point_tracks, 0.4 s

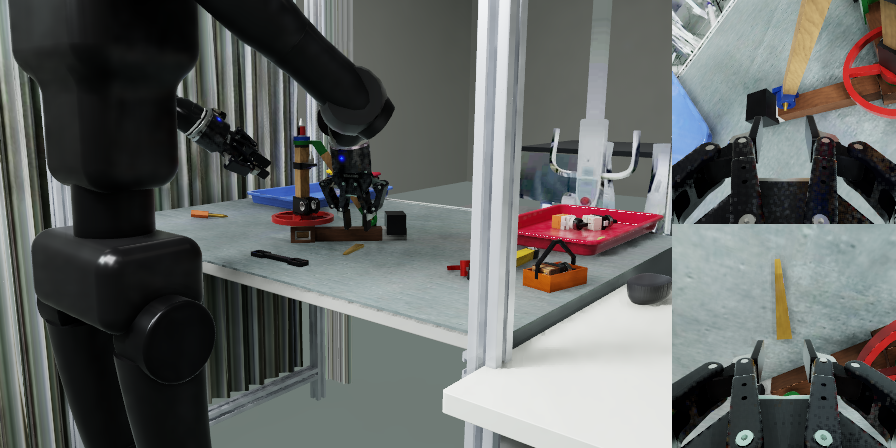R 42 0 1277, 10 93 36, -89 -8 45, 40. L -159 -123 1438, 76 50 42, -1 64 -77, 40. Camera 289, -1 -98 -19
0: (351.6, 165.4, 1.233)
1: (371.3, 225.1, 1.264)
2: (343.9, 222.7, 1.291)
10: (219.1, 137.9, 1.388)
11: (263.0, 176.1, 1.415)
12: (265.4, 160.6, 1.461)

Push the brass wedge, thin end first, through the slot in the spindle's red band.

0: (351.7, 165.5, 1.233)
1: (371.5, 225.1, 1.264)
2: (343.9, 222.7, 1.291)
10: (205.8, 140.6, 1.432)
11: (243.8, 182.5, 1.456)
12: (247.0, 169.8, 1.505)
